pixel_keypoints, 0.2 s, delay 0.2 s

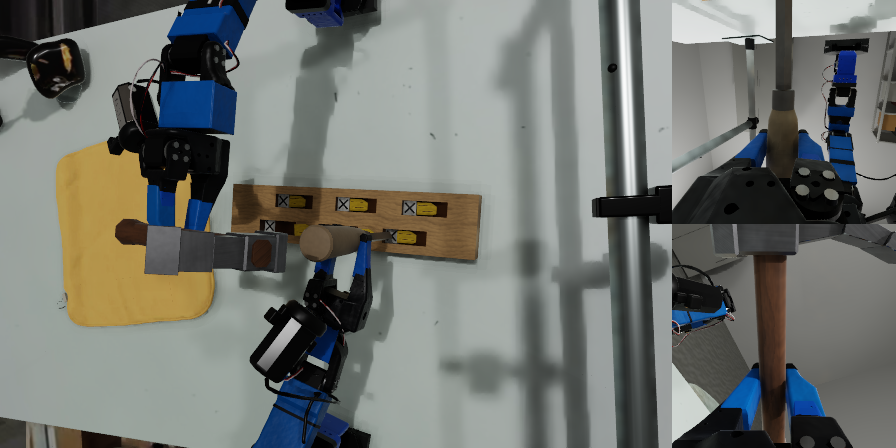R -140 10 431, -8 100 2, -65 -4 -76, 16. L 13 21 560, 29 -95 -7, -88 -30 38, 29. Camera 699, -38 1 -93

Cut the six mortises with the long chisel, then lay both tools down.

R399336641395520624383519651 L480681491504525481520533500
